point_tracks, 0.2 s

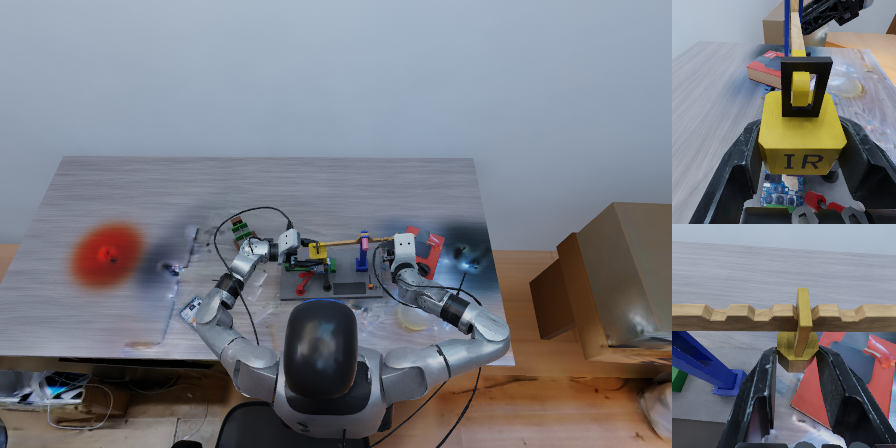R 159 60 996, -7 -50 86, 100 -8 3, 26. L -46 78 1000, 97 4 26, 10 86 -50, 46. Camera 1049, -2 -50 -87
0: (406.0, 274.2, 0.893)
1: (387.0, 247.2, 0.996)
2: (404.1, 245.7, 0.997)
10: (273.4, 252.2, 0.970)
11: (319.6, 264.4, 0.984)
12: (317.8, 242.2, 1.017)

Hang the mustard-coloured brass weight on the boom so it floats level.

0: (406.0, 274.2, 0.893)
1: (391.8, 246.8, 0.996)
2: (399.2, 246.1, 0.997)
10: (273.5, 252.2, 0.970)
11: (319.2, 258.2, 0.993)
12: (318.4, 248.3, 1.007)
